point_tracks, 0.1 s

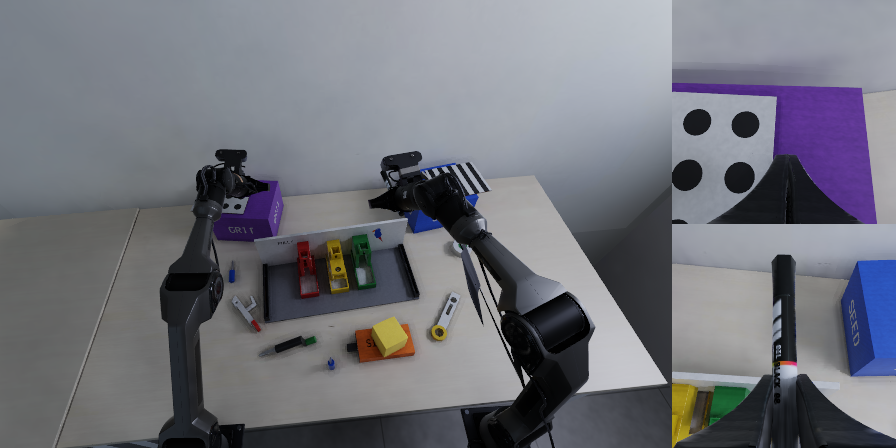R 142 -63 813, -15 -4 99, 97 -18 14, 13. L -255 -106 987, 8 -3 100, 100 4 -8, 0. Camera 874, -3 -62 -79
0: (414.4, 195.7, 0.694)
1: (388.8, 199.0, 0.810)
2: (402.1, 196.6, 0.815)
10: (232.1, 183.9, 0.867)
11: (251.4, 187.6, 0.986)
12: (244.6, 187.4, 0.988)

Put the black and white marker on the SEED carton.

0: (428.3, 187.3, 0.696)
1: (402.9, 189.4, 0.813)
2: (410.8, 187.9, 0.816)
